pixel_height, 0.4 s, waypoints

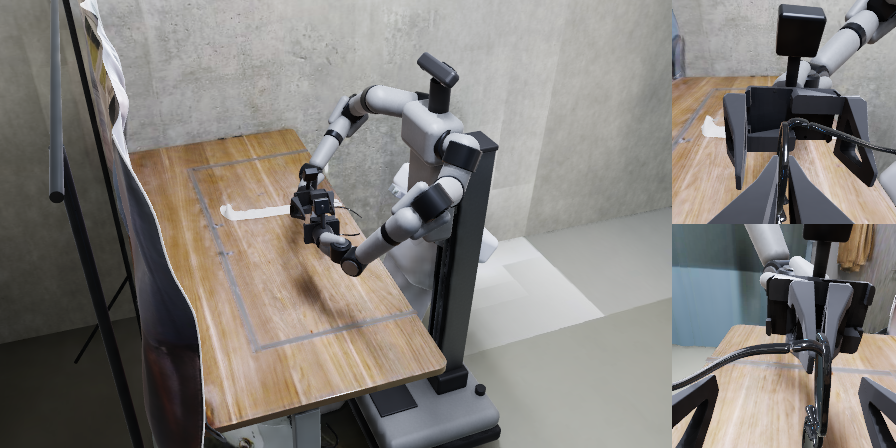R -51 1057 1594, 34 0 -94, -94 -6 -34, 89. L -61 1041 1567, -25 0 97, 97 0 25, 6. Camera 1252, 0 56 83, 100 0 0

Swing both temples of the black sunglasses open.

R319211207501500501500 L315215211500500500494
